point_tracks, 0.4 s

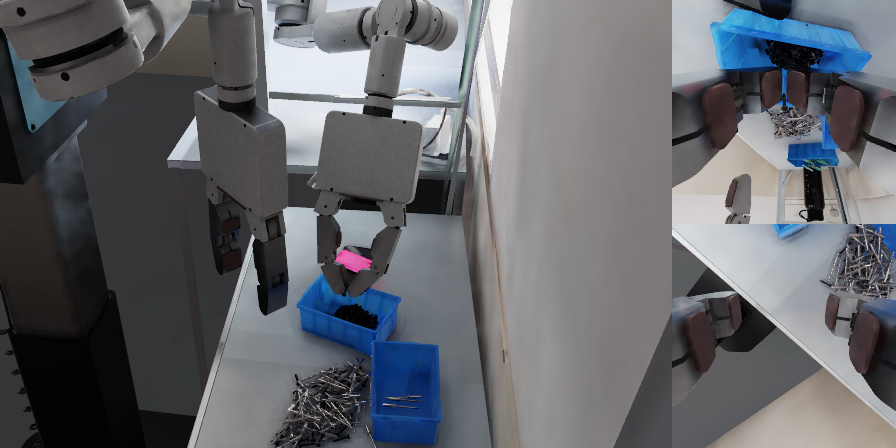R -125 86 1112, 0 83 55, 59 45 -67, 101. L 19 110 1217, -17 98 5, 95 18 -26, 15. Camera 830, 0 -83 -55
0: (244.7, 213.6, 1.046)
1: (228.9, 263.2, 1.152)
2: (272.2, 305.1, 1.071)
10: (360.7, 219.1, 1.211)
11: (358.6, 296.1, 1.212)
12: (337.2, 291.6, 1.222)

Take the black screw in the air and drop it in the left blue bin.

0: (244.6, 213.4, 1.046)
1: (228.8, 263.1, 1.152)
2: (272.1, 305.0, 1.071)
10: (361.8, 228.5, 1.221)
11: (359.7, 304.8, 1.223)
12: (338.7, 300.4, 1.232)
